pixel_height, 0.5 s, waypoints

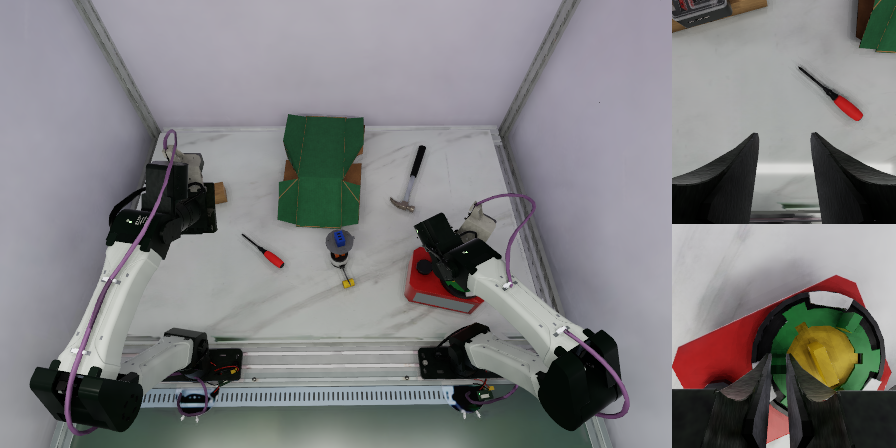R 285 842 398, 44 71 55, 79 -1 -61, 13. L -288 722 448, -1 71 70, 100 0 1, 43. Camera 960, 0 86 51, 100 0 0

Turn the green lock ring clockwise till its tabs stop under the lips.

R455263112500535501487 L203218238
